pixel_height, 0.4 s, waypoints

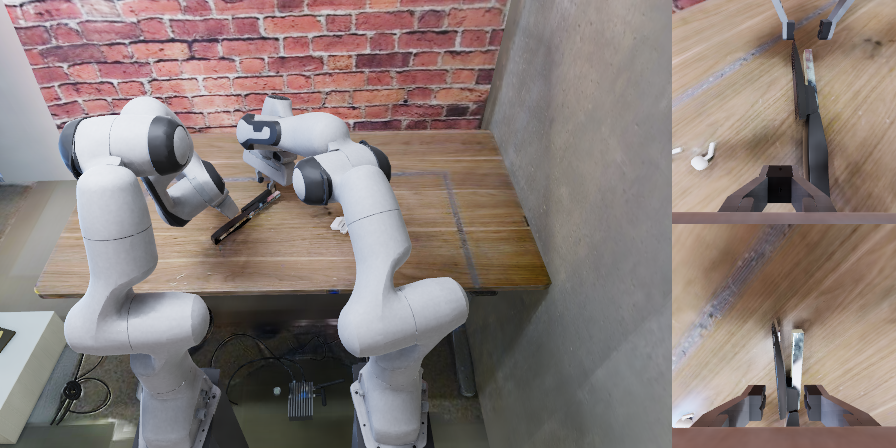R -227 1031 1117, -22 94 -26, 75 -1 -66, 33. L -358 1036 1013, 20 95 23, 76 1 -65, 0. Camera 1113, 0 74 67, 100 0 0

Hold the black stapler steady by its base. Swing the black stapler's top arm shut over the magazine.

R267186056500496501501 L221212049500497500500
